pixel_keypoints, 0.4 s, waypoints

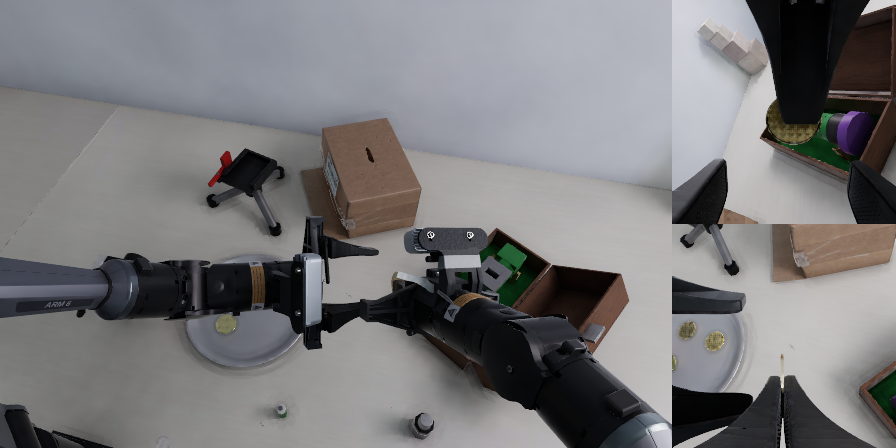R 83 81 559, -33 -9 94, 94 -1 33, 1. L 38 72 580, 94 -1 35, -3 99 11, 66. Camera 688, 0 -60 -80

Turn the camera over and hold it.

R658695495599656508611653502 L402541506475569578479475563
